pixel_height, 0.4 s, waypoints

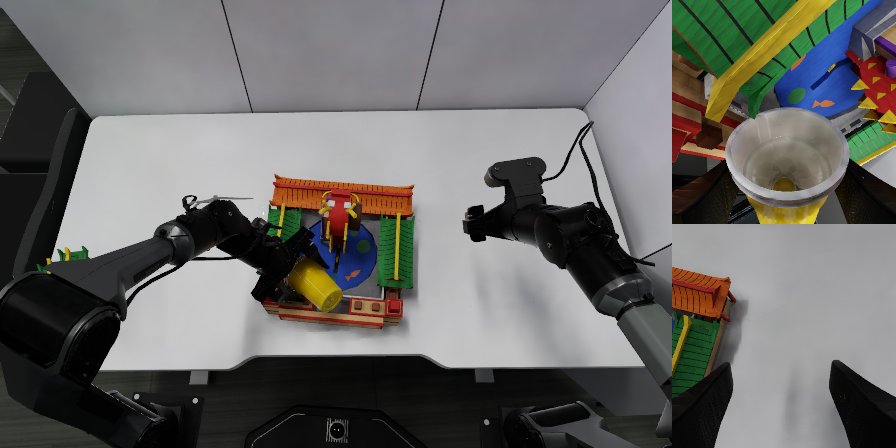R 246 649 318, -8 85 52, 99 -1 16, 71. L -61 746 239, 58 81 -13, 62 -33 71, 67. Camera 852, -2 91 42, 100 2 0

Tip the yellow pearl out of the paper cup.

R492215203500500500501 L308273117479502476497
